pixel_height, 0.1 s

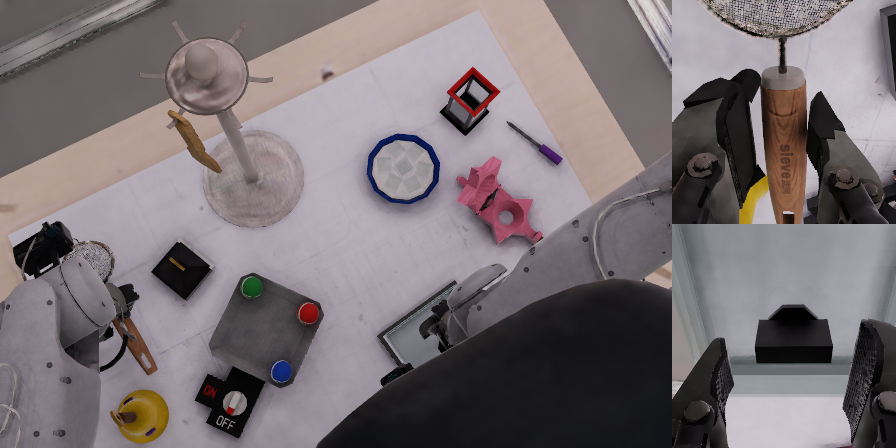R 154 1075 69, -7 100 -5, -58 0 81, 60. L -295 1065 115, -4 99 11, 84 -3 54, 21. Camera 1134, 0 98 21, 100 0 0

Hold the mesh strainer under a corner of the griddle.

R456342090500500502501 L130305090506503487487
